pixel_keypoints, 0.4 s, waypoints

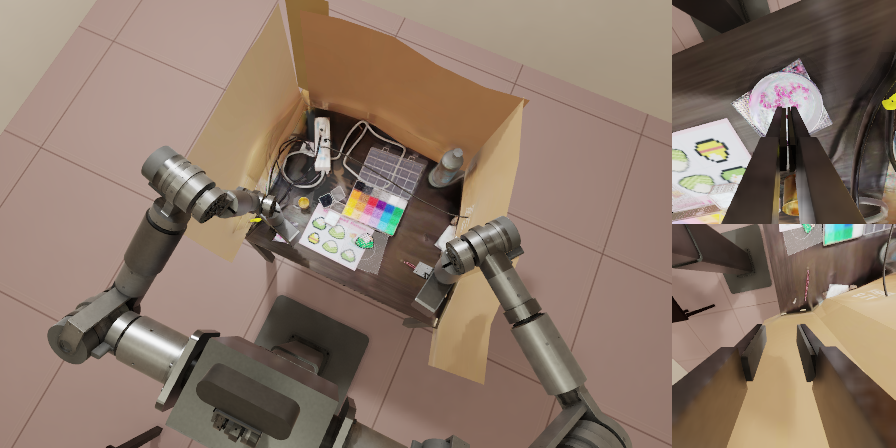R 221 142 972, 8 31 95, 58 -79 21, 25. L -175 23 1413, -1 23 97, -74 -66 15, 1. Camera 1407, 0 -24 -97

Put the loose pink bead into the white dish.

R606579497591609497604580498 L442499505445511504448514505
